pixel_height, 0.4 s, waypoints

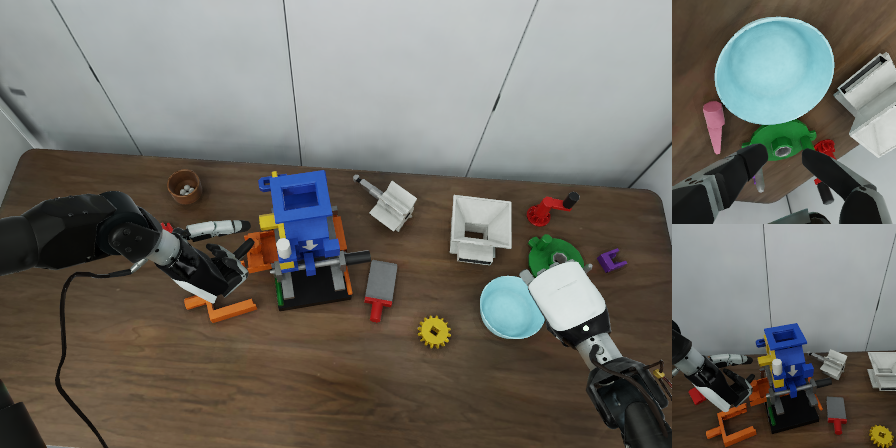R 340 881 300, 20 88 44, -61 -24 76, 25, tips -3 134 180, -6 176 176, -16 123 108, -30 128 112, -51 130 118. L -148 812 377, 68 12 72, -3 99 -14, 37, tips 48 133 169, 45 189 164, 39 129 100, 54 131 101, 76 130 103. Camera 1005, 0 90 44, 100 0 0

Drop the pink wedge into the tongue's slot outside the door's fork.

R579315039492517484507t500501500i500500500m500500500 L246235193500500500507t500500500i500500500
